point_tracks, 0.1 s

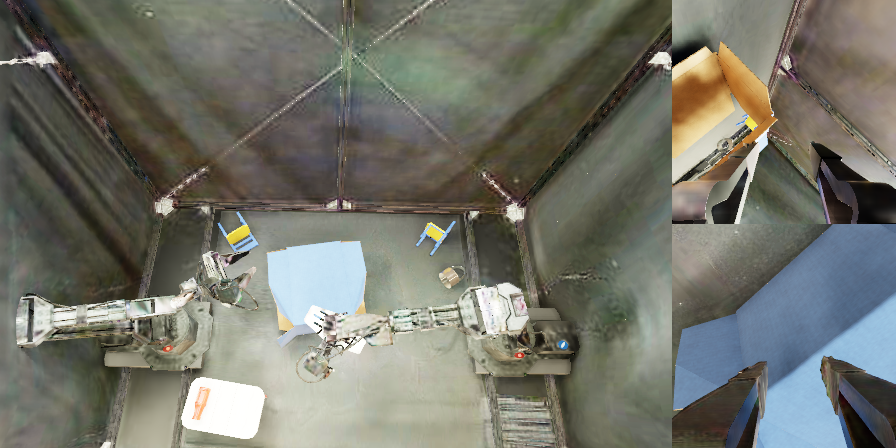R -8 268 1052, -11 27 96, -86 -51 5, 27. L -237 102 1116, 71 -40 58, -24 -91 -34, 43. Camera 1239, 1 -44 -90
0: (338.1, 327.2, 0.937)
1: (340.7, 333.3, 1.051)
2: (325.1, 323.7, 1.053)
10: (209.7, 283.2, 1.046)
11: (245.2, 251.4, 1.105)
12: (252.4, 271.8, 1.126)

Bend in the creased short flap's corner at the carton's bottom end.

0: (345.6, 321.4, 0.938)
1: (344.9, 331.9, 1.048)
2: (331.3, 319.5, 1.053)
10: (207.8, 279.7, 1.035)
11: (243.5, 247.6, 1.095)
12: (253.0, 269.1, 1.107)
